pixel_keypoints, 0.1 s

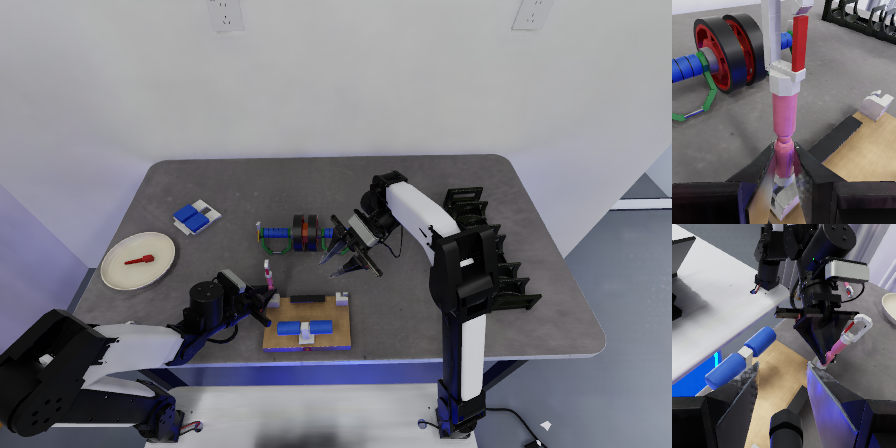R -16 95 719, -76 65 4, -58 -71 41, 33. L -161 163 817, 62 -26 74, 76 45 -48, 13. Camera 815, 0 -64 -76

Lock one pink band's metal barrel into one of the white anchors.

R535512500501581498485549502 L395617505439599512434593507
